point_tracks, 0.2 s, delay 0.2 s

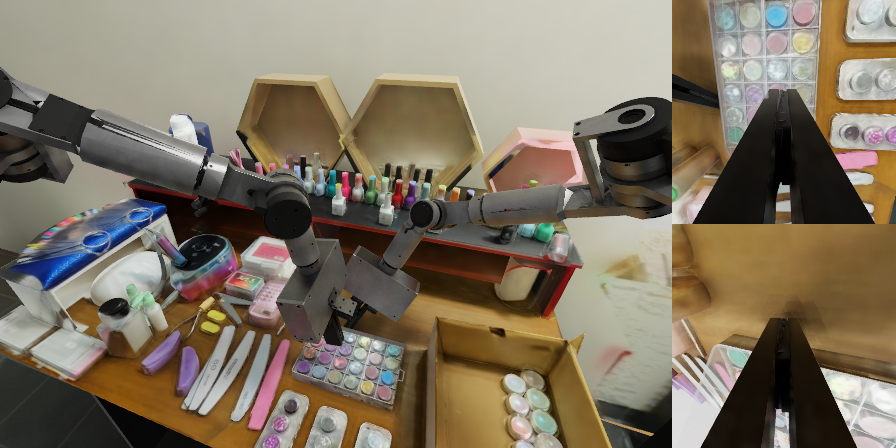R 34 213 699, -41 78 47, 85 52 -12, 0. L -4 198 563, 22 82 53, -33 57 -75, 0. Base. Camera 580, 0 -84 -54
0: (377.2, 283.6, 0.642)
1: (347.5, 319.1, 0.700)
2: (355.3, 324.1, 0.698)
10: (316.7, 287.5, 0.500)
11: (332.0, 341.2, 0.555)
12: (335.8, 331.7, 0.570)
base: (0.000, 0.000, 0.000)

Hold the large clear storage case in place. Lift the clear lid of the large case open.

0: (376.7, 284.1, 0.641)
1: (347.0, 319.8, 0.699)
2: (354.8, 324.9, 0.696)
10: (316.4, 285.2, 0.501)
11: (331.7, 338.3, 0.558)
12: (335.5, 328.8, 0.573)
